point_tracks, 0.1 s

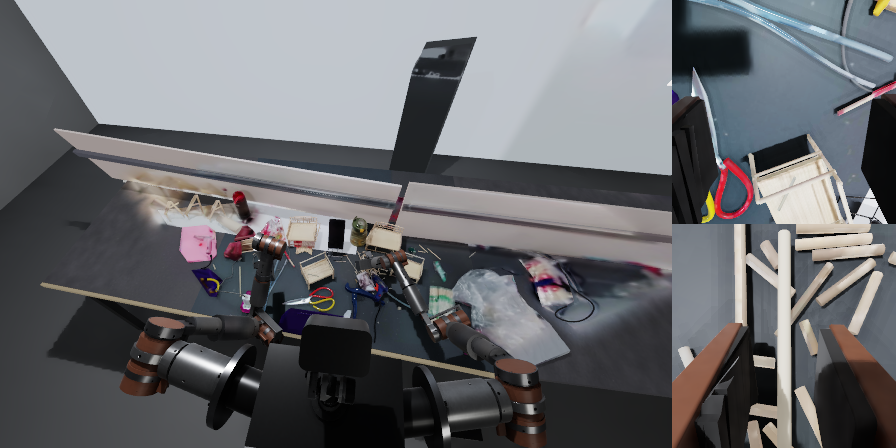R 154 194 1434, -15 13 98, 97 -16 17, 19. L -271 184 1174, -7 46 89, -17 -88 44, 46. Camera 1259, 3 -63 -78
0: (373.3, 262.8, 1.317)
1: (362.9, 263.4, 1.431)
2: (370.4, 262.0, 1.438)
10: (265.8, 258.7, 1.067)
11: (269.7, 261.2, 1.189)
12: (270.7, 276.6, 1.159)

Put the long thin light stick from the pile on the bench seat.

0: (373.3, 263.4, 1.319)
1: (362.8, 263.9, 1.433)
2: (370.3, 262.5, 1.440)
10: (265.8, 258.7, 1.068)
11: (269.7, 261.3, 1.189)
12: (270.7, 276.6, 1.160)
